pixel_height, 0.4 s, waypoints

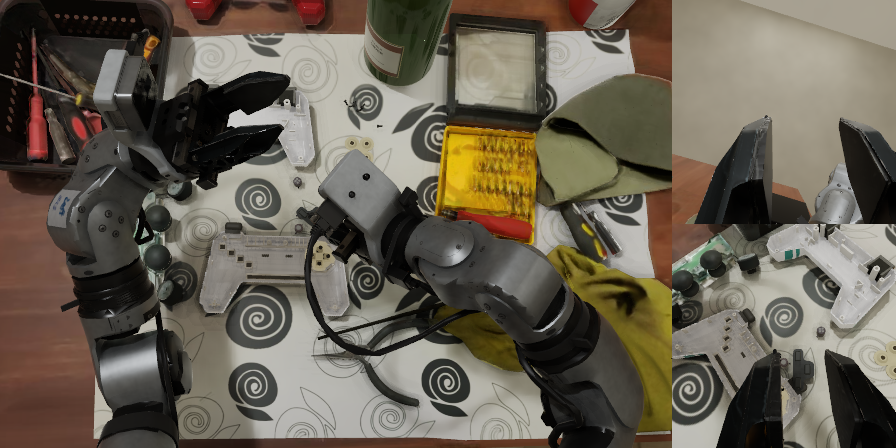R -10 709 160, -65 64 41, 60 10 80, 23. L -46 514 190, 81 -57 10, -9 -28 -95, 37. Camera 812, 0 98 20, 100 0 0

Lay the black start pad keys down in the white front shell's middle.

R323217043488501467507 L275107300500501499501
